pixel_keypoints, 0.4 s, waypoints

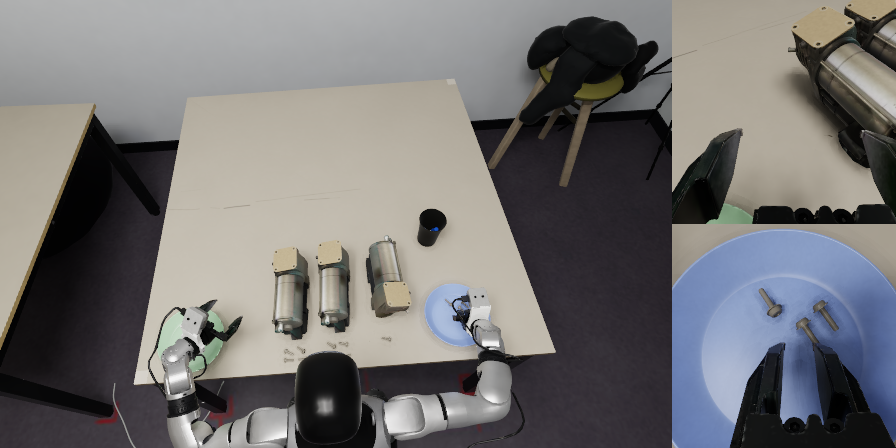R 363 253 1166, -5 -12 99, 100 -9 4, 19. L -282 223 1048, 49 -51 71, 86 42 -30, 81. Camera 1174, -2 -52 -85

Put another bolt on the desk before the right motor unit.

R640645515620622513630622513 L357679500408644499375614501
